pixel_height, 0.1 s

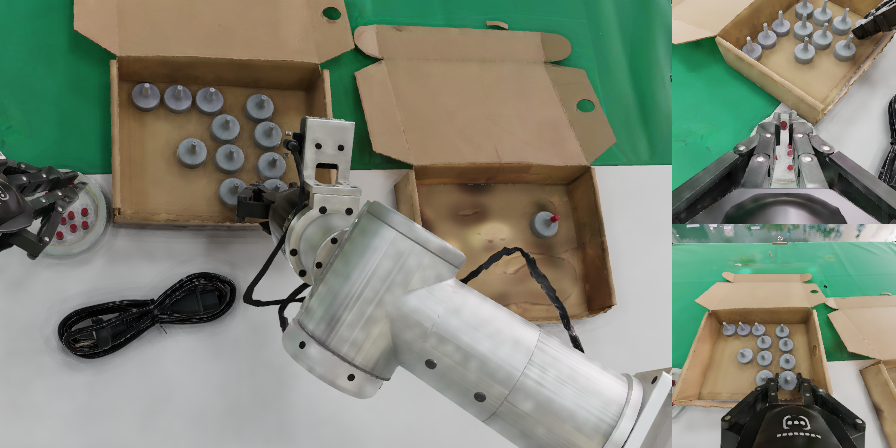R 153 832 312, -3 87 50, 100 2 4, 31. L -66 797 287, 51 71 49, 69 1 -72, 8. Camera 865, 25 92 31, 97 -26 0

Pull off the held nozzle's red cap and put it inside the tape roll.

R280193028501499498469 L077193043499489499492
